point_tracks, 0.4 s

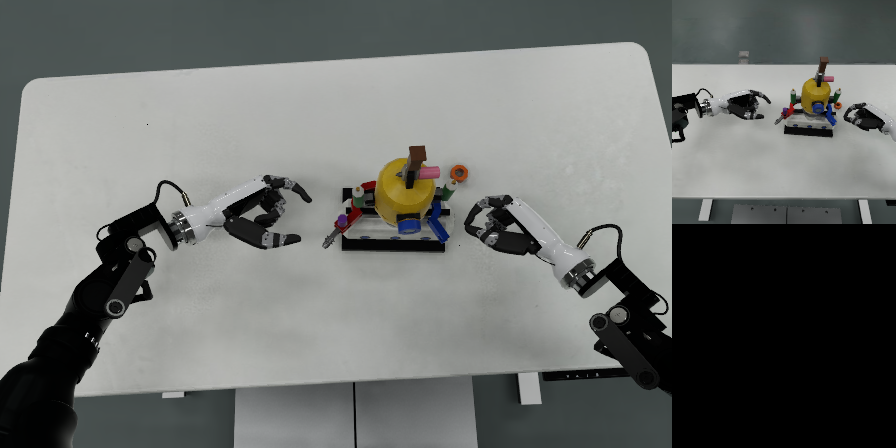R 191 3 892, -100 -8 6, 10 -91 39, 0, tips -41 136 183, -46 161 203, -49 122 152, -69 128 142, -89 134 133. L -53 -10 882, 97 18 -15, 23 -88 43, 57, tips 37 85 198, 40 173 210, 44 111 155, 65 115 148, 87 119 142. Camera 959, 0 -30 -95
0: (545.7, 232.2, 0.886)
1: (464.0, 231.9, 0.888)
2: (464.1, 219.6, 0.896)
3: (-0.041, 0.136, 0.183)
4: (-0.046, 0.161, 0.203)
5: (-0.049, 0.122, 0.152)
6: (-0.069, 0.128, 0.142)
7: (-0.089, 0.134, 0.133)
10: (223.3, 203.0, 0.900)
11: (306.8, 195.1, 0.898)
12: (293.4, 240.7, 0.865)
13: (0.037, 0.085, 0.198)
14: (0.040, 0.173, 0.210)
15: (0.044, 0.111, 0.155)
16: (0.065, 0.115, 0.148)
17: (0.087, 0.119, 0.142)

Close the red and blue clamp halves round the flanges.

0: (533.7, 232.6, 0.887)
1: (452.1, 232.3, 0.890)
2: (452.4, 220.1, 0.898)
4: (-0.046, 0.160, 0.203)
5: (-0.049, 0.122, 0.151)
10: (239.5, 209.9, 0.903)
11: (323.2, 201.3, 0.902)
12: (309.0, 250.1, 0.867)
